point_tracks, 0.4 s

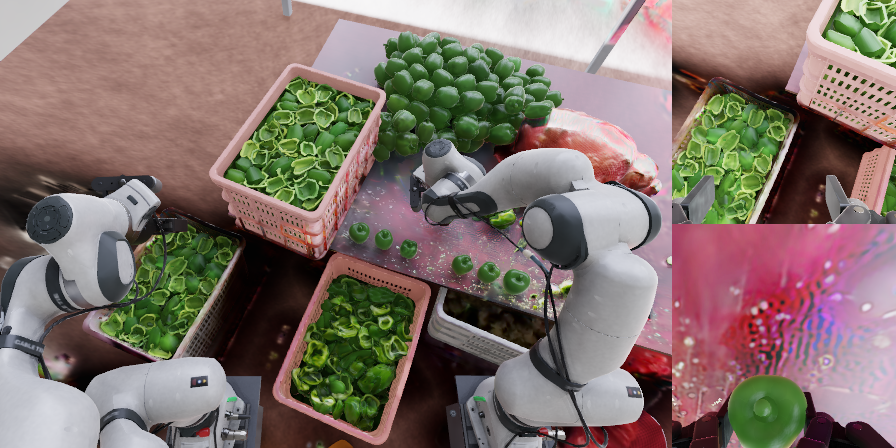R 357 -27 1305, 27 48 84, 9 -88 47, 53. L -395 9 908, 3 4 100, 100 -3 -3, 89. Camera 1186, -1 -48 -88
0: (442.6, 196.3, 1.205)
1: (444.7, 225.6, 1.288)
2: (443.9, 206.3, 1.323)
10: (135.6, 226.2, 0.788)
11: (186.9, 227.1, 0.907)
12: (140.1, 228.5, 0.910)

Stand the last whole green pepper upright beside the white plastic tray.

0: (456.4, 217.1, 1.152)
1: (440.7, 239.6, 1.250)
2: (441.6, 230.2, 1.266)
